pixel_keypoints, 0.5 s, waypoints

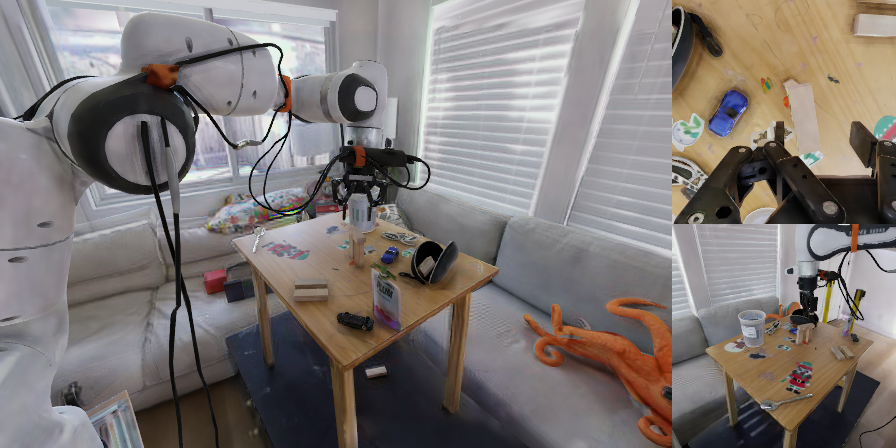R 52 -18 730, -6 95 32, -100 -4 -7, 60. Camera 402, -2 -92 -39

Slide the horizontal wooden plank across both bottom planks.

R521421493535488510508493499
